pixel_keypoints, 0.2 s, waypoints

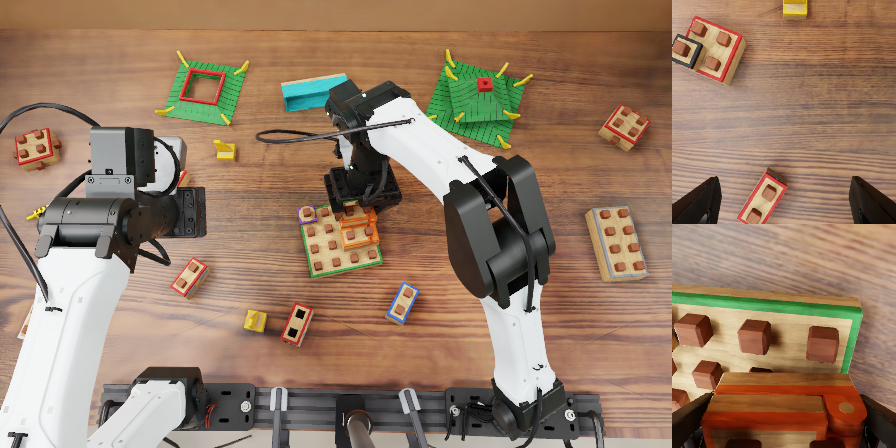R 36 -21 852, -12 55 82, 96 -14 23, 63. L -226 -23 710, 1 -11 99, 100 -1 -1, 61. Camera 837, -1 -36 -93

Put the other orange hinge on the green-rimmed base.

R530421496508486507532480495 L313487500375476500315477500
